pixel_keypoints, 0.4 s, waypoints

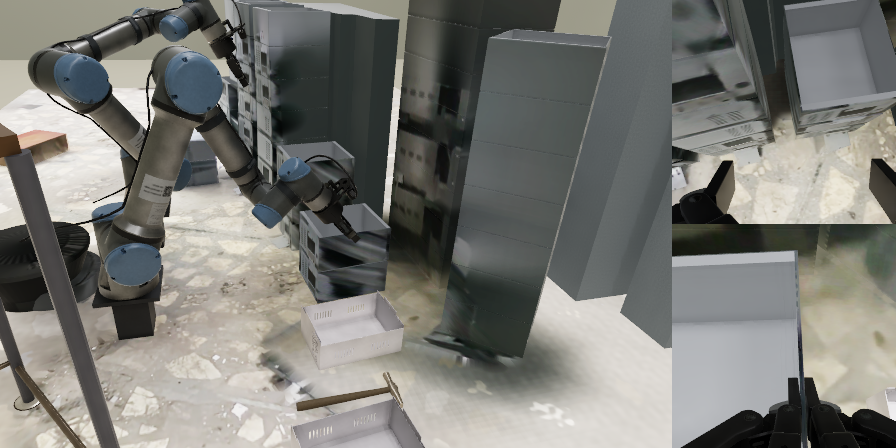R 56 40 1451, 56 59 57, 35 46 -82, 5. L -314 -487 1693, 44 74 51, 23 46 -86, 88. Camera 910, 3 -89 -45

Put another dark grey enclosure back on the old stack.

R496468491518503488520507493
